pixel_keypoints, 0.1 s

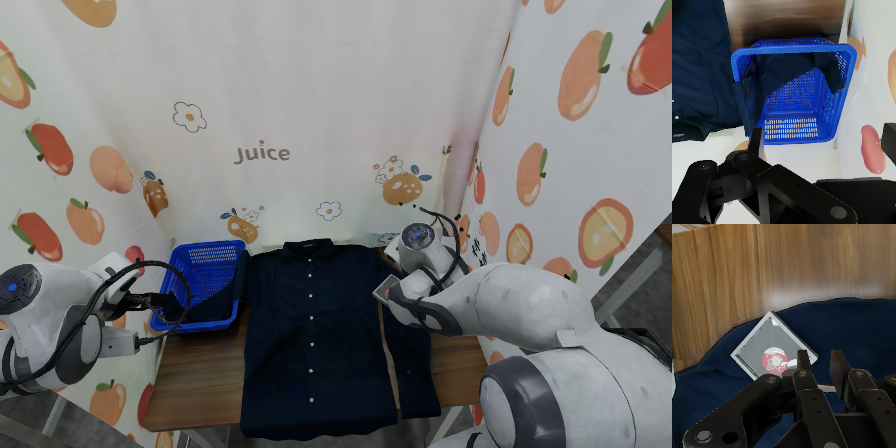R 240 182 1035, 20 46 87, 0 88 -47, 21. L -435 184 800, -1 29 96, -100 7 -3, 88. Camera 1069, -3 -70 -71

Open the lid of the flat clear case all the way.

R574573540574581538580603533
